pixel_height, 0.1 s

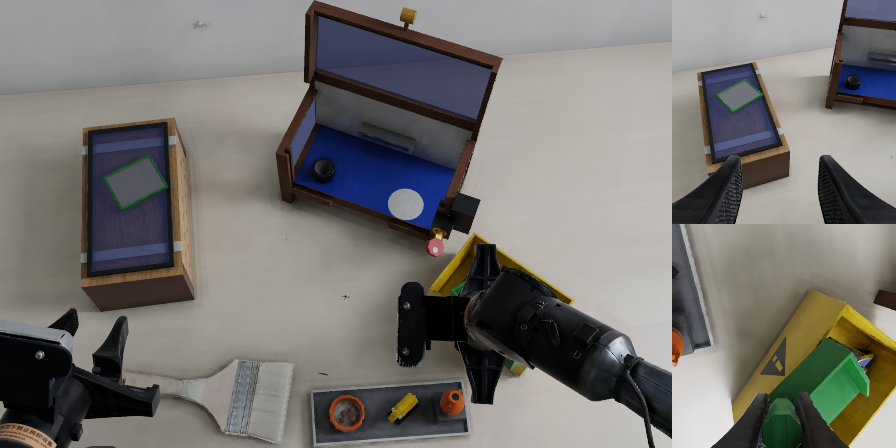R 154 820 281, 2 96 28, 6 -28 96, 15. L -223 669 227, 14 47 87, 99 2 -16, 42. Camera 950, 0 89 45, 100 0 0

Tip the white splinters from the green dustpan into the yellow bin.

R471316143493500519485 L095328280500500500501
